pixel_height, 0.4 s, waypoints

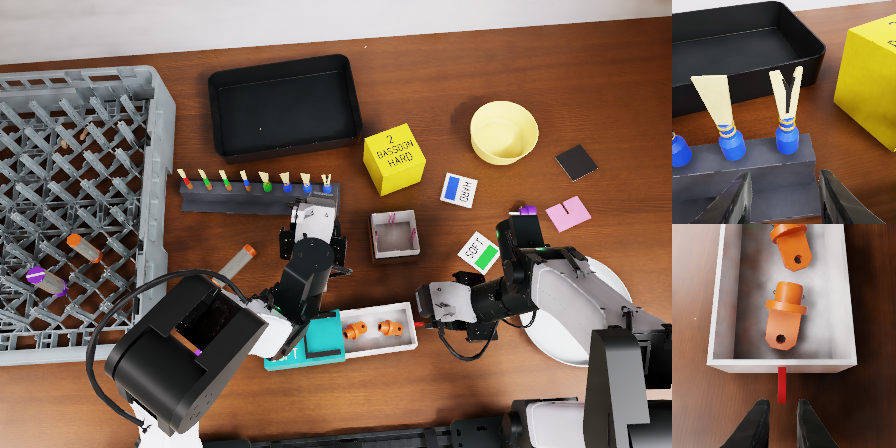R 139 872 175, -67 74 -9, -14 -1 99, 15. L -35 846 353, 14 34 93, 99 0 -15, 33. Camera 915, -1 93 36, 100 1 0

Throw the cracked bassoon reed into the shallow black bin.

R432320042500500500501 L324204065501503501499
